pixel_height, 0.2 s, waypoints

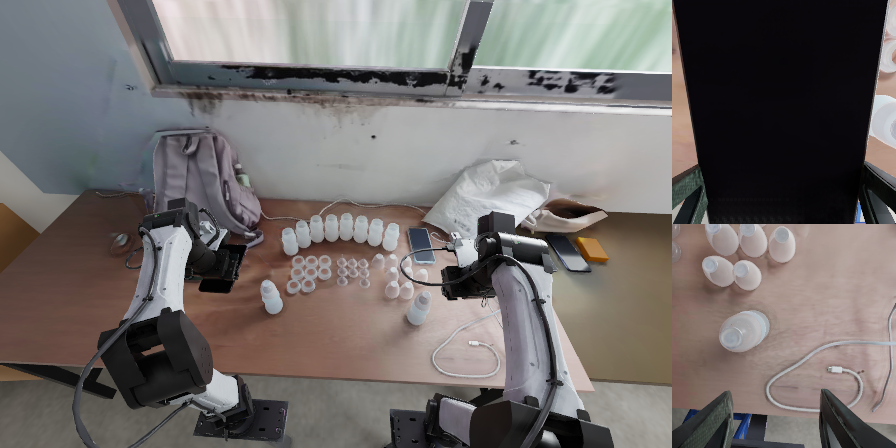R 280 580 322, -2 96 28, 100 0 6, 53. L -308 615 384, 3 98 18, 100 -3 -3, 87. Camera 799, 0 74 68, 100 0 0

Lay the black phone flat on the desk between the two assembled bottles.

R455290218500500500501 L229274209505500502459
